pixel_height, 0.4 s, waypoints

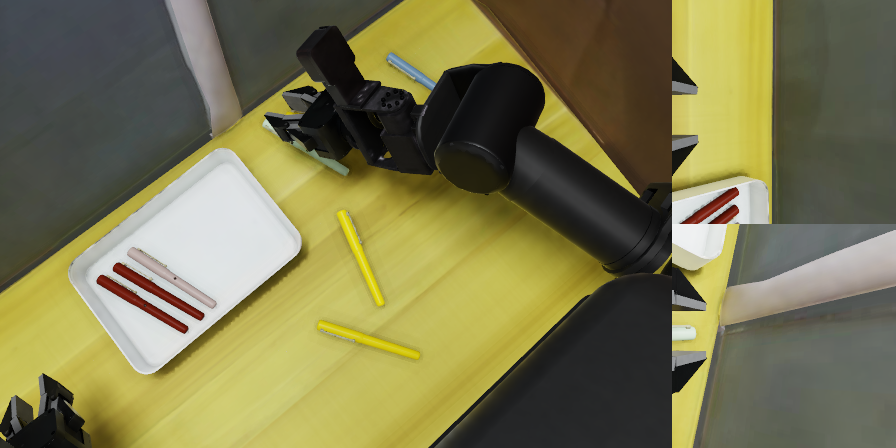R -66 779 326, -69 62 37, 57 15 81, 31. L -339 743 -35, -44 71 55, 78 -1 63, 31. Camera 857, 0 98 22, 100 0 0

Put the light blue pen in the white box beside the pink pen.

R403079048504502483501 L036399115500500500499
